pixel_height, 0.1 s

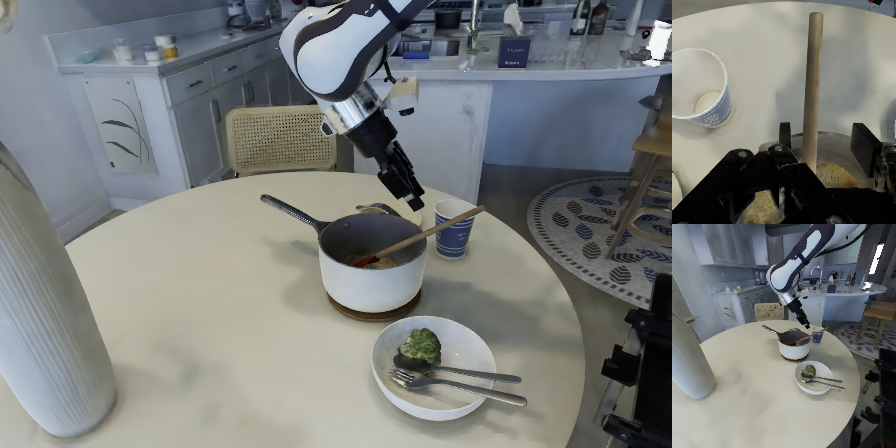R 130 334 666, 57 81 -11, -18 0 -98, 44. Camera 537, -2 50 87, 100 4 0

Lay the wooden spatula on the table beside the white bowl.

R426208185500500500499
